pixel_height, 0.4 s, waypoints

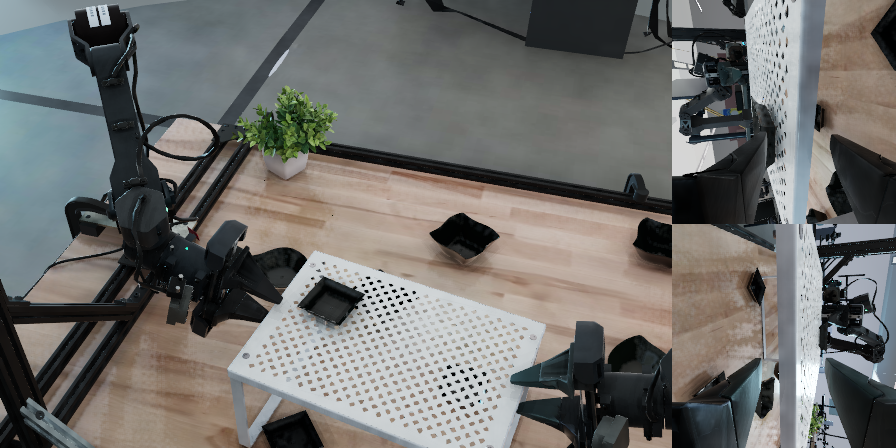R 212 707 543, -92 27 27, -24 -96 12, 43. L -85 708 678, 89 28 -37, -25 96 12, 43. Camera 861, 0 64 76, 100 0 0

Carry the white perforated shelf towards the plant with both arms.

R509391150500500500499 L280313147500500500498
